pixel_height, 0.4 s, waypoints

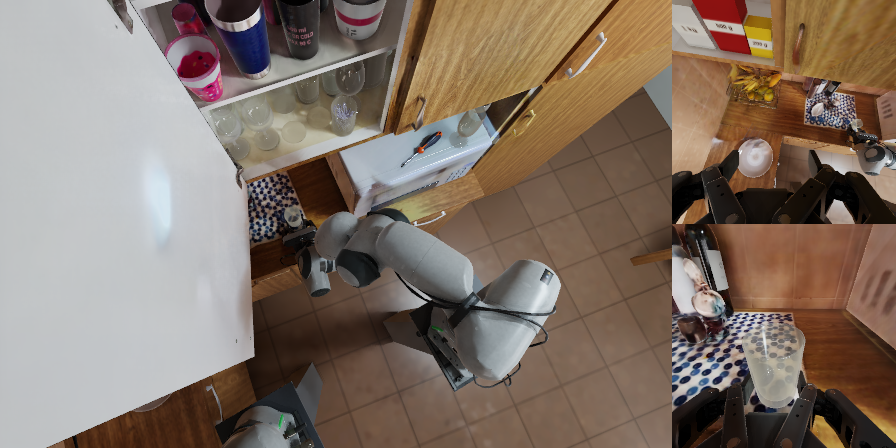R -163 1460 391, -32 43 84, 94 -1 35, 58. L -547 741 -86, -22 87 43, 87 -2 50, 89. Camera 1497, 0 97 25, 100 0 0

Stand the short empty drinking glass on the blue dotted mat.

R296220037500501500460 L035371757500500500501
